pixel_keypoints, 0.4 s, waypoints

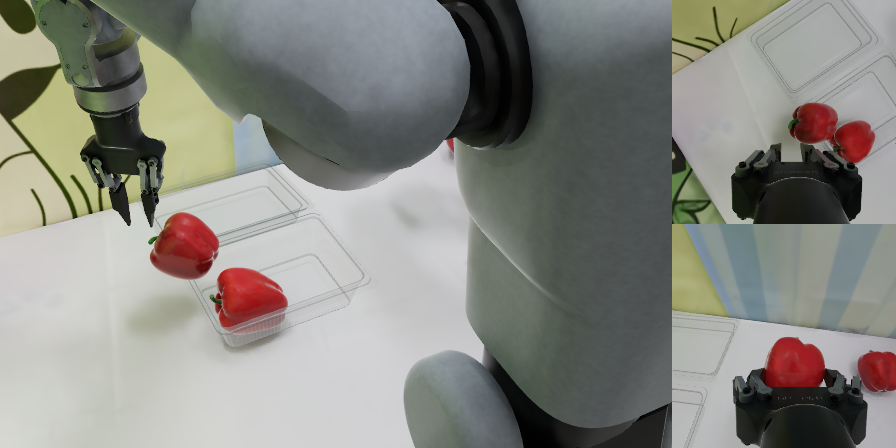R 101 -147 1148, -35 27 90, 83 -35 43, 77. L -240 -7 963, 1 73 69, 99 8 -9, 27. Camera 761, 0 -78 -63

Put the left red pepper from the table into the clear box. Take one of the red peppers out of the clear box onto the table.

R608297499553358507583341492 L291362501352499484275464517
